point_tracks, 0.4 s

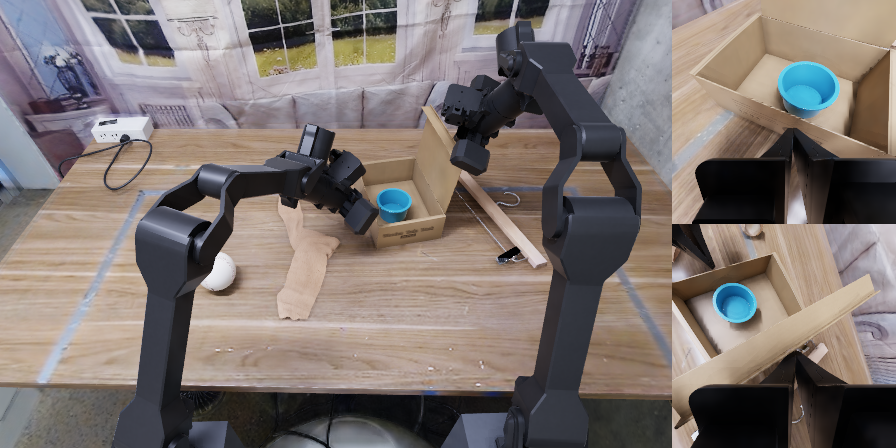R 233 -159 782, -29 24 93, 32 -89 33, 0. L 51 -42 855, 63 16 76, 56 58 -59, 0. Camera 658, -2 -68 -73
0: (497.6, 110.3, 0.671)
1: (455.5, 145.7, 0.779)
2: (457.8, 137.2, 0.786)
10: (323.2, 191.3, 0.764)
11: (363.2, 206.5, 0.849)
12: (357.5, 201.3, 0.861)

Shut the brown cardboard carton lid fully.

0: (452.9, 110.8, 0.673)
1: (418.3, 154.0, 0.774)
2: (419.5, 145.8, 0.782)
10: (319.1, 190.7, 0.755)
11: (359.0, 205.9, 0.842)
12: (353.2, 200.7, 0.854)
